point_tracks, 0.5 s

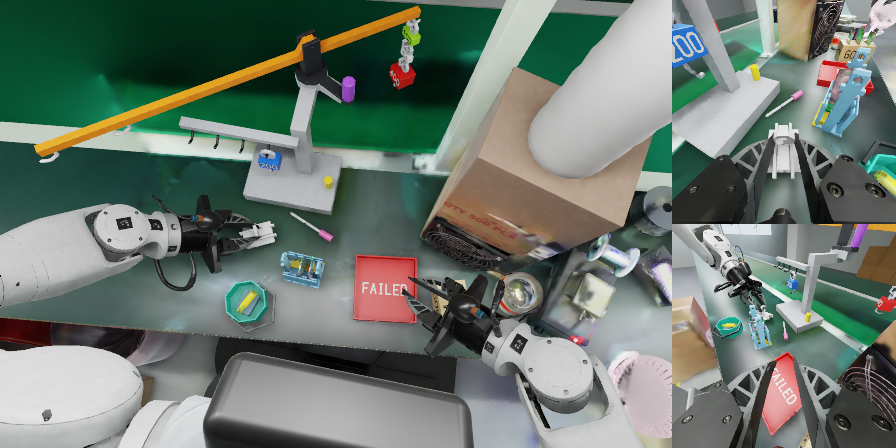R 126 106 751, -66 -37 66, 63 -74 22, 27. L -161 14 879, 76 -3 65, 26 93 -27, 27. Camera 907, 0 -28 -96
0: (470.6, 323.0, 0.672)
1: (401.8, 297.2, 0.746)
2: (418.2, 275.9, 0.756)
10: (196.8, 233.4, 0.800)
11: (257.5, 241.9, 0.873)
12: (252.4, 220.0, 0.885)

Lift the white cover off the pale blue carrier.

0: (470.6, 323.0, 0.672)
1: (401.7, 297.2, 0.746)
2: (418.2, 275.9, 0.756)
10: (201.3, 237.2, 0.823)
11: (261.0, 248.3, 0.893)
12: (254.3, 220.3, 0.910)
